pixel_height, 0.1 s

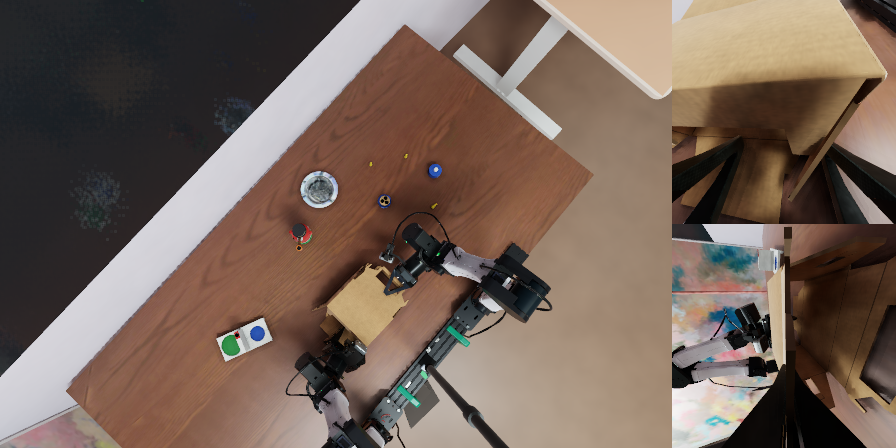R 140 1251 -25, -71 28 -65, 20 96 19, 3. L 40 1326 -166, 47 56 68, 74 16 -65, 77. Camera 1345, -1 99 13, 100 1 0

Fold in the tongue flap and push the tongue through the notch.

R388289094500501500497 L356338028505503499499
